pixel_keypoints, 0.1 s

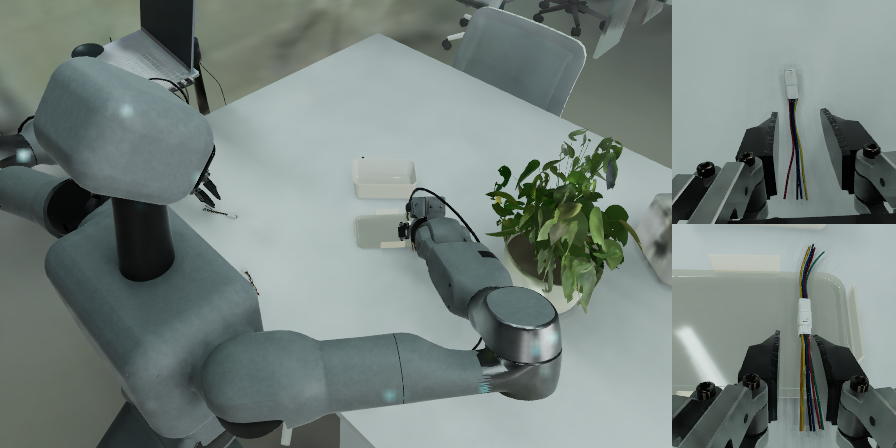R 181 9 1312, -5 -6 100, 100 -5 5, 21. L -312 -60 1381, 54 71 46, -34 68 -65, 25. Camera 999, 0 -70 -72

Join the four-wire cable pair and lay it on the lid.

R573508483551503483571501485 L349413500374476498385456502
